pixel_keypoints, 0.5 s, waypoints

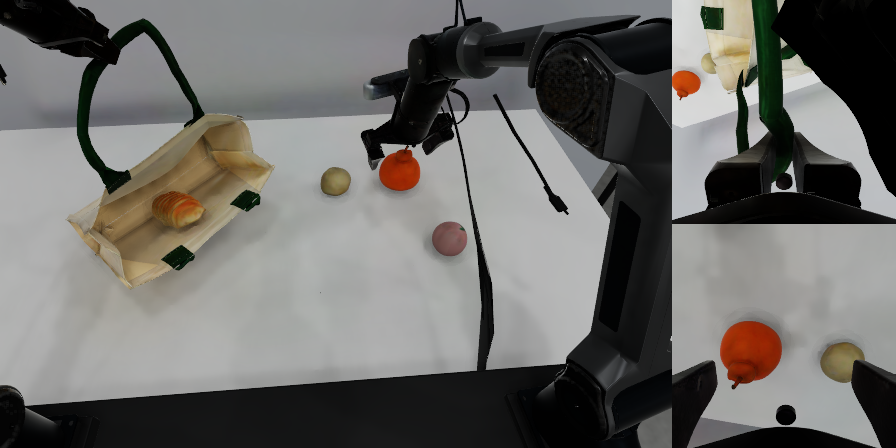R 114 -124 726, -7 40 91, -94 28 -20, 99. L -297 -222 523, 27 6 96, -91 -32 27, 14. Camera 623, 0 -65 -76

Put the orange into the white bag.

R588319607604380581543396590 L171157500263239496275243504
